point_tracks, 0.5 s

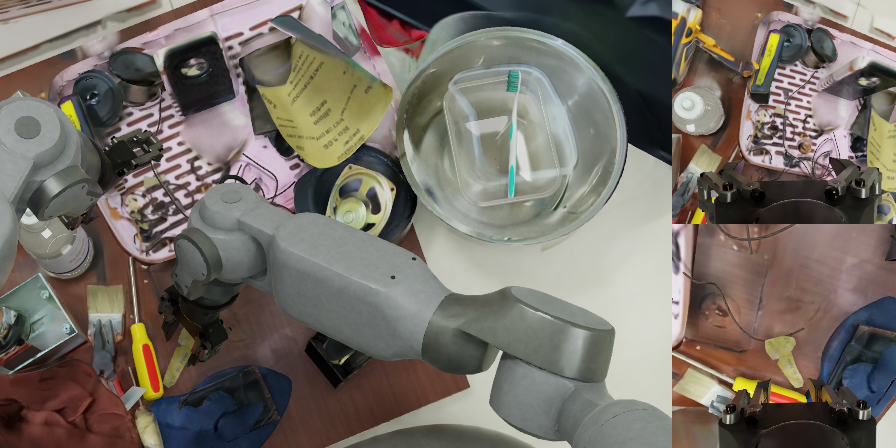R -197 159 1332, -30 50 81, 66 72 -20, 41. L -242 -43 1225, 11 7 99, 75 -66 -3, 94. Camera 1365, 0 -27 -96
0: (199.0, 307.9, 1.235)
1: (165.3, 331.7, 1.339)
2: (195.6, 367.6, 1.326)
10: (93.0, 174.6, 1.106)
11: (164.0, 154.1, 1.223)
12: (91.4, 219.1, 1.227)

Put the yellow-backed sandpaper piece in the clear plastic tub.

0: (200.2, 309.3, 1.248)
1: (166.9, 333.1, 1.351)
2: (196.4, 367.9, 1.339)
10: (92.8, 174.6, 1.106)
11: (164.0, 154.0, 1.223)
12: (91.4, 219.2, 1.227)
